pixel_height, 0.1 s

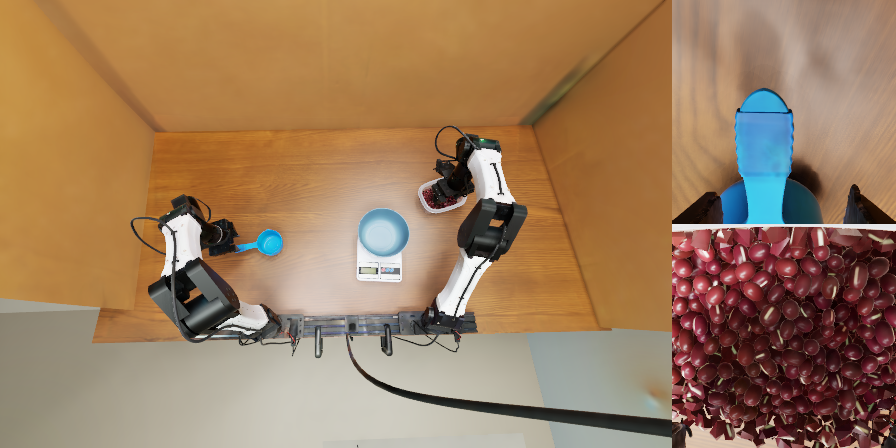R 379 822 378, 2 99 -12, 94 2 33, 74. L -335 812 216, 20 98 6, -24 -1 97, 49. Camera 898, 0 95 33, 100 1 0

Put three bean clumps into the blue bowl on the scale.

R443201053496501498499 L240248053497503499499
